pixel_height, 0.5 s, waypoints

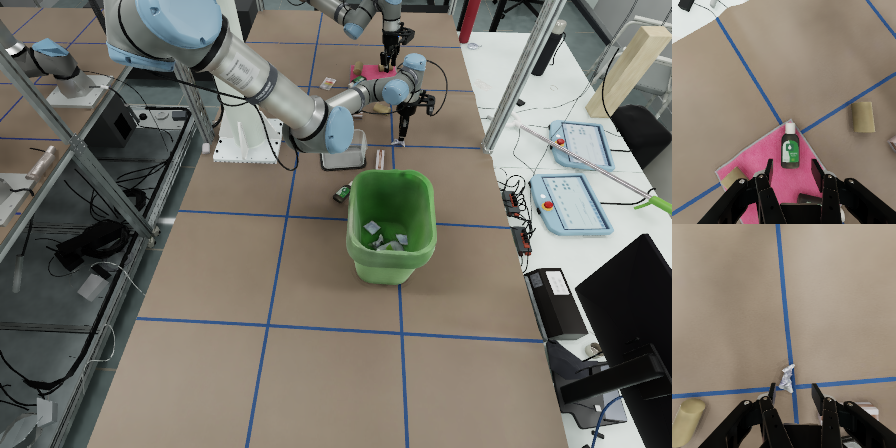R 260 958 1105, 0 100 0, -15 0 -99, 59. L 245 916 1518, 9 99 -6, -57 0 -82, 61. Camera 1021, -1 82 57, 100 1 0

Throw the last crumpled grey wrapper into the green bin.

R400134060500499500499 L390067105500500500499
